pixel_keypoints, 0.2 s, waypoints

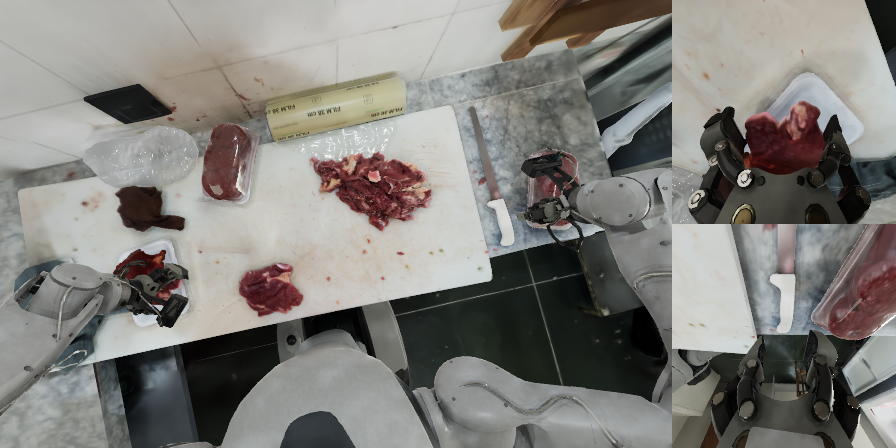R 481 -25 679, 0 7 100, 97 -25 2, 55. L -434 178 731, 23 20 95, -50 87 -6, 111. Camera 782, 0 -7 -100

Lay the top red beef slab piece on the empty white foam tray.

R736475500679491500709478500 L296603509328622509346577507
